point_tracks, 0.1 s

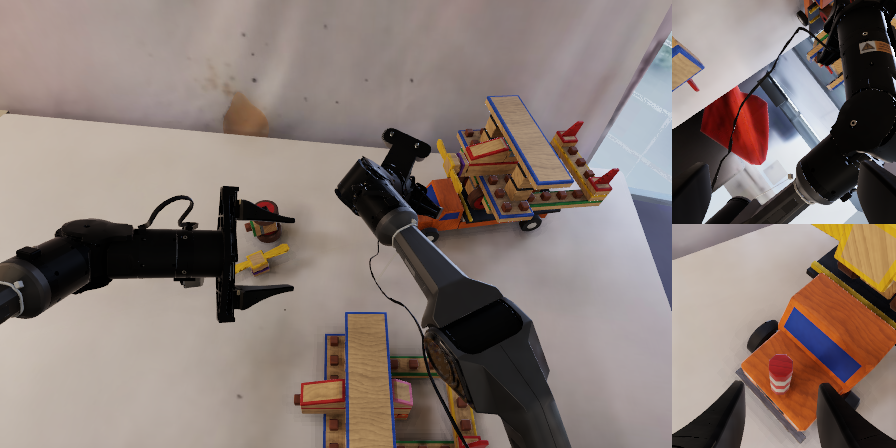R 131 -57 813, 42 -2 91, 81 47 -36, 37. L -69 39 578, 92 3 40, 3 -100 1, 81. Camera 733, 0 -61 -79
0: (387.0, 189.0, 0.704)
1: (394.6, 185.7, 0.823)
2: (421.7, 199.5, 0.802)
10: (184.7, 253.7, 0.530)
11: (283.5, 214.9, 0.579)
12: (281.3, 293.2, 0.578)

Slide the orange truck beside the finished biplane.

0: (388.6, 189.5, 0.718)
1: (395.8, 186.3, 0.837)
2: (422.2, 199.4, 0.816)
10: (184.7, 253.6, 0.530)
11: (283.6, 214.6, 0.579)
12: (281.3, 293.4, 0.578)
